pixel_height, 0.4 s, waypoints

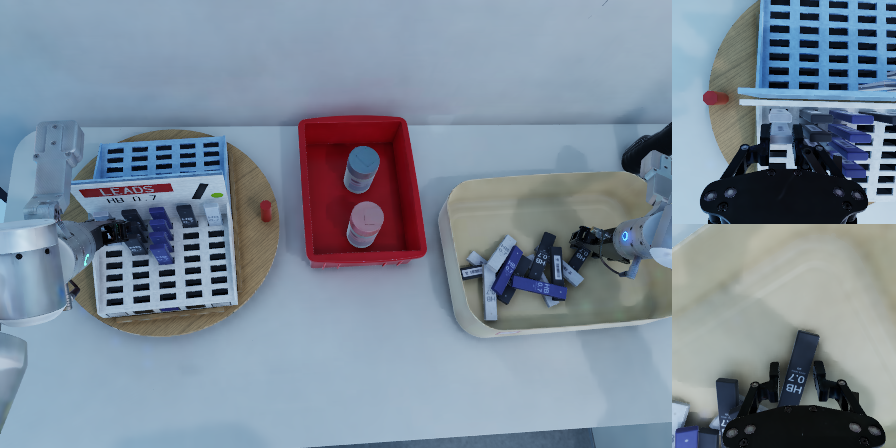R 501 841 296, 8 97 24, 92 2 -39, 31. L -241 719 261, -6 87 49, 99 0 13, 19. Camera 868, 9 93 36, 100 -10 0

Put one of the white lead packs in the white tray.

R587249023500500500501 L101230139500500500488
